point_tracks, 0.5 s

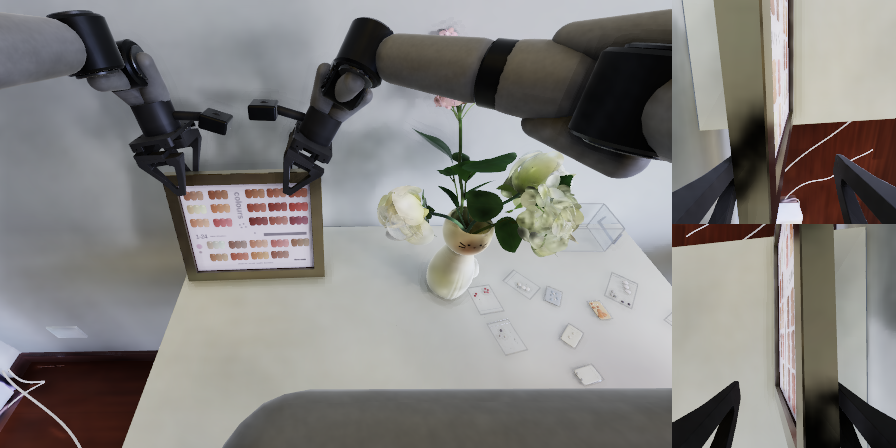R -79 -76 579, -49 73 48, -2 -56 83, 58. L -258 -74 571, 16 82 55, 1 55 -83, 59. Base. Camera 574, 0 -70 -72
0: (323.2, 119.9, 0.522)
1: (288.9, 191.2, 0.547)
2: (292.9, 170.8, 0.612)
10: (154.3, 110.9, 0.506)
11: (177.2, 192.0, 0.539)
12: (193.9, 171.5, 0.604)
base: (0.000, 0.000, 0.000)

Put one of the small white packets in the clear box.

0: (323.0, 106.7, 0.512)
1: (286.9, 183.4, 0.526)
2: (292.8, 157.7, 0.613)
10: (151.7, 103.9, 0.502)
11: (171.1, 189.7, 0.523)
12: (194.0, 164.1, 0.610)
